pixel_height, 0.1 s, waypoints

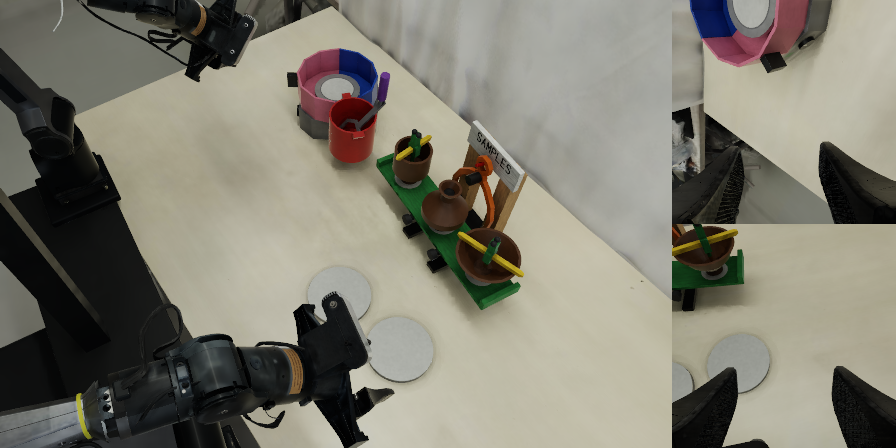R 44 654 242, 69 67 28, 36 1 -93, 59. L -173 652 830, 34 78 52, -48 62 -62, 47. Camera 870, 1 82 57, 100 -1 0

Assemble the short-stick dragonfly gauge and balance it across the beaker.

R370370217500500500501 L225048218484484482501
